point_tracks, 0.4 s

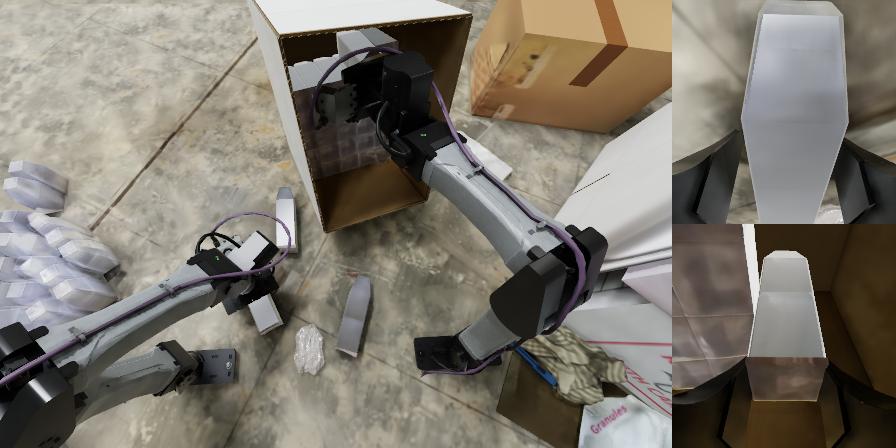R 70 -311 556, -38 -75 54, -8 -55 -83, 49. L -200 177 686, -13 23 96, 87 -44 22, 71. Camera 728, 3 -37 -93
0: (400.6, 100.4, 0.492)
1: (370.1, 86.5, 0.585)
2: (371.0, 51.8, 0.528)
10: (247.1, 296.2, 0.570)
11: (272.8, 286.2, 0.696)
12: (238.6, 304.4, 0.676)

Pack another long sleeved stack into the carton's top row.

0: (401.7, 95.0, 0.494)
1: (371.8, 88.0, 0.598)
2: (373.5, 38.7, 0.518)
10: (248.4, 295.4, 0.569)
11: (262.5, 291.5, 0.688)
12: (252.5, 296.7, 0.682)
